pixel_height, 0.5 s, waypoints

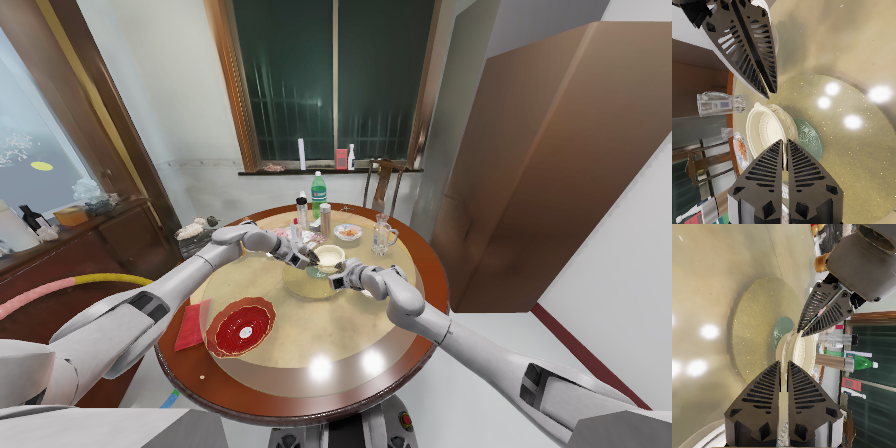R 9 562 593, -34 57 74, -24 -82 52, 12. L -84 565 646, 51 72 48, -57 69 -44, 6. Base. Camera 636, 0 50 86, 100 0 0

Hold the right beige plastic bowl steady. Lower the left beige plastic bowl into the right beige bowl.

R339268093501500500501 L317263064500500500494 B500500500
